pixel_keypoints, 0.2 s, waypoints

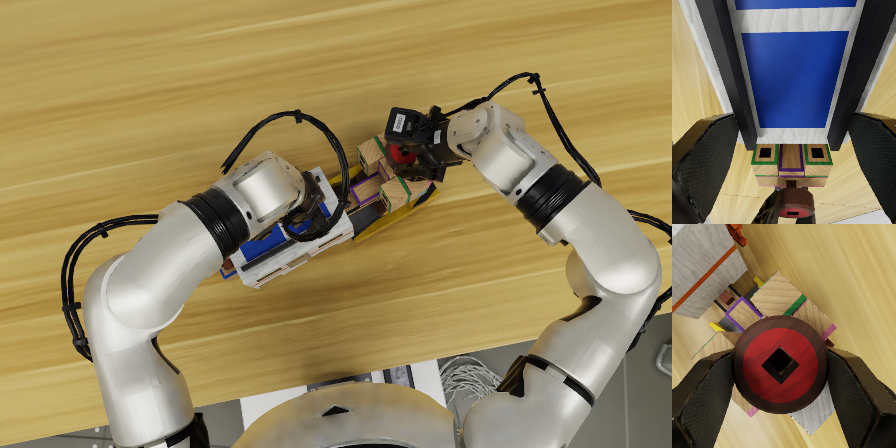R 91 -96 747, -43 1 90, 27 -95 14, 51. L -32 -25 742, 21 8 97, -48 -86 17, 64. Camera 894, 0 -20 -98

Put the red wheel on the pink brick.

R624375499565410503572378496 L449454500468451495483493505
